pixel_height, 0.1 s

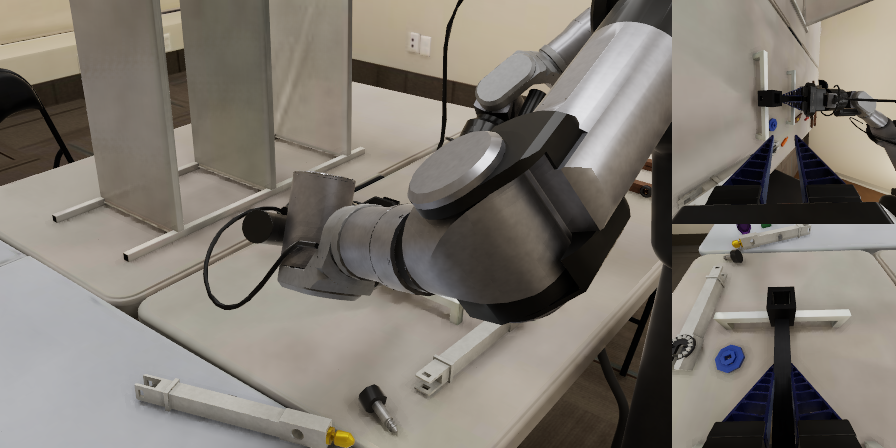R 156 596 1079, -48 67 -56, -76 -1 65, 22. L 80 491 900, 32 48 82, 31 -87 39, 33. Camera 640, 0 45 89, 100 0 0

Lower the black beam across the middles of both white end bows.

R430253041499500500478 L394247148500500500501
